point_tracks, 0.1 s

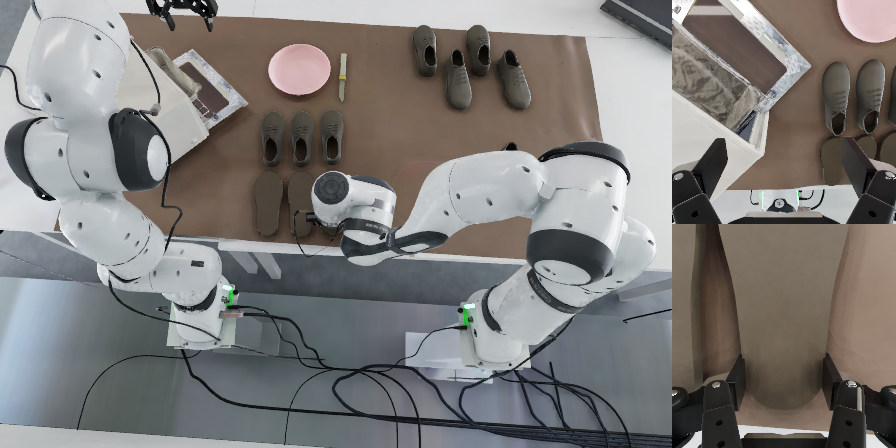R -8 0 1134, 0 21 98, 100 -1 0, 56. L -342 -463 964, 3 41 91, 100 5 -5, 88. Camera 1085, 0 -33 -94
0: (333.0, 214.1, 1.017)
1: (319.7, 224.3, 1.134)
2: (346.8, 223.9, 1.135)
10: (172.3, -18.4, 0.854)
11: (214.7, 30.2, 0.961)
12: (170.3, 29.1, 0.967)

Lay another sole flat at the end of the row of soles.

0: (333.2, 214.3, 1.014)
1: (326.8, 224.3, 1.131)
2: (339.9, 224.2, 1.131)
10: (172.3, -18.4, 0.854)
11: (214.7, 30.2, 0.961)
12: (170.2, 29.1, 0.967)
